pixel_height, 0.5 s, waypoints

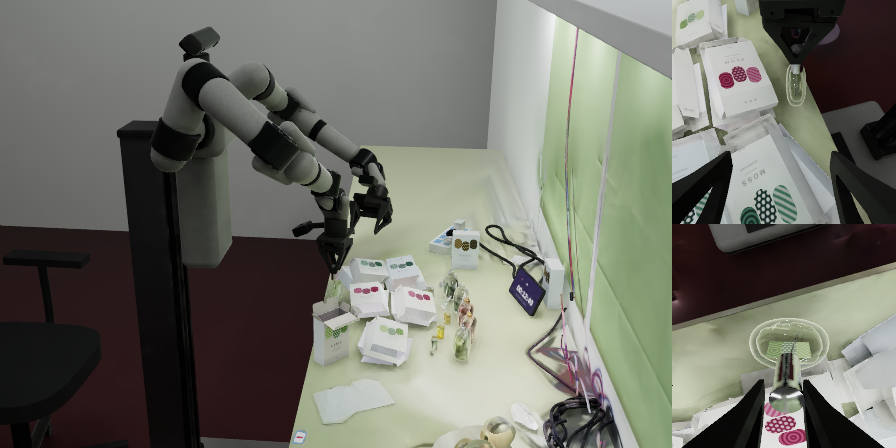R -1 760 1765, -1 100 -1, 36 1 93, 24. L 74 710 1910, -32 54 -78, -93 0 38, 64. Camera 857, 0 34 94, 100 0 0

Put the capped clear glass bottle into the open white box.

R335267097501500500487 L364228147500500500501
